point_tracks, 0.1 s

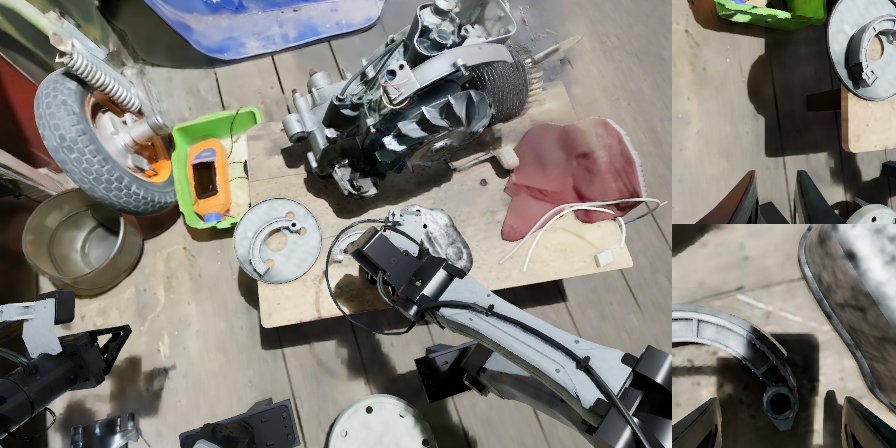R 112 63 717, 2 -16 99, 100 6 -1, 61. L -334 166 553, 27 -25 93, 91 -24 -33, 20. Camera 750, 0 -27 -96
0: (402.7, 274.1, 0.598)
1: (372.3, 254.8, 0.717)
2: (413.5, 257.4, 0.716)
10: (34.3, 386.4, 0.441)
11: (125.9, 331.7, 0.546)
12: (107.1, 335.3, 0.559)

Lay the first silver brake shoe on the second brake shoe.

0: (401.4, 275.1, 0.611)
1: (372.1, 256.0, 0.730)
2: (413.0, 258.7, 0.728)
10: (34.4, 386.3, 0.442)
11: (126.0, 331.7, 0.546)
12: (107.0, 335.3, 0.560)
